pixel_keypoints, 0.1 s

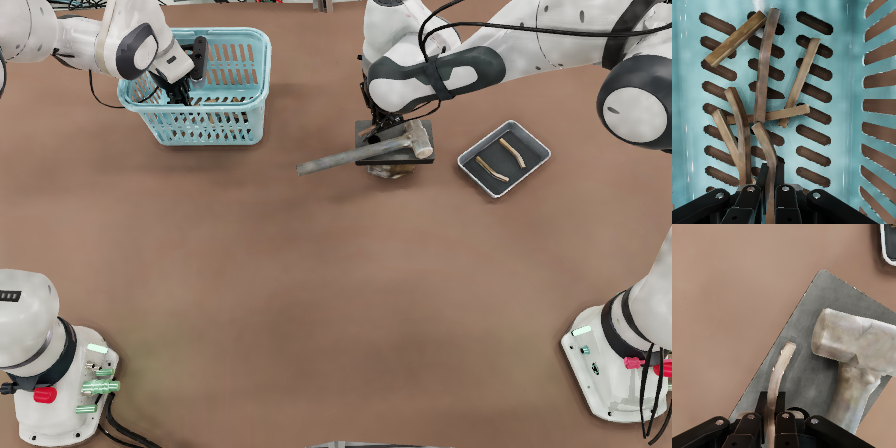R 95 -224 1180, 1 43 90, 53 77 -37, 9. L -359 -278 1283, 8 44 89, 1 90 -44, 9. Camera 1071, -1 -45 -89

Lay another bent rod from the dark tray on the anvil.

R545302509539350506544360508 L336286503352342505353331501
